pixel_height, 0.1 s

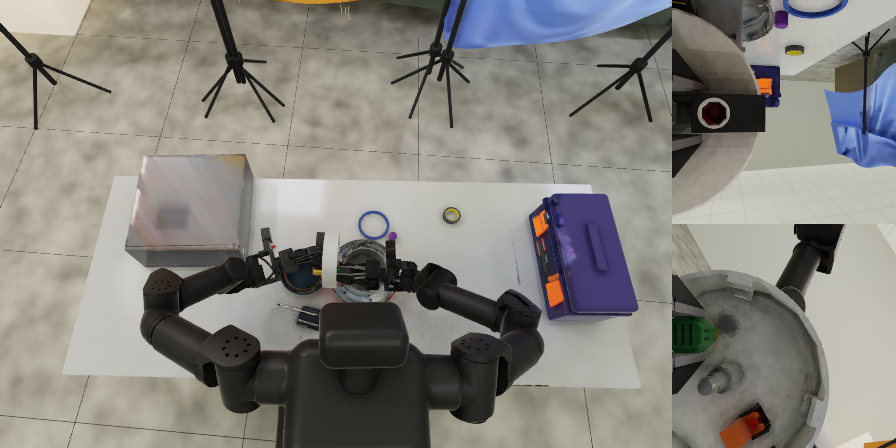R 11 1199 331, -100 3 5, 6 50 86, 28. L -59 1201 400, 96 -2 29, -2 -100 0, 34. Camera 1404, 0 92 38, 100 0 0

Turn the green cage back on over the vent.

R340274204501500500472 L319252203500500500466
